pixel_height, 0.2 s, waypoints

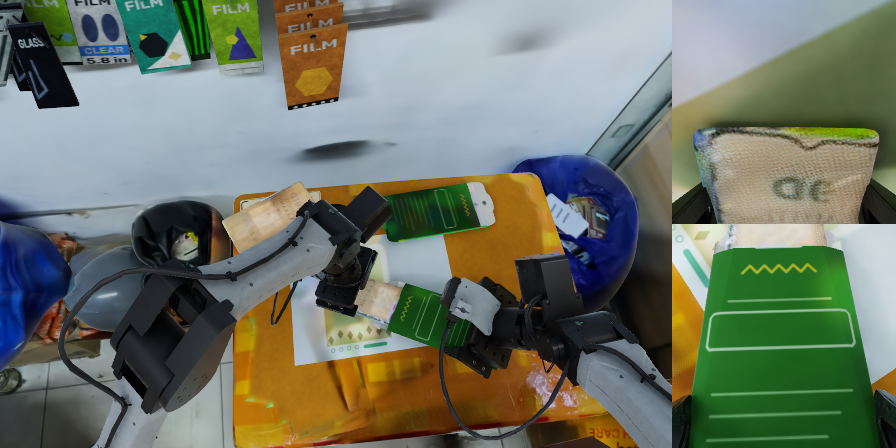R 193 776 176, -52 83 23, 41 0 91, 89. L 31 825 245, 22 97 -10, 36 1 93, 70. Camera 843, 0 91 41, 100 0 0

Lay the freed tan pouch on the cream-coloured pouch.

R459325070500500500497 L352292017500500499498
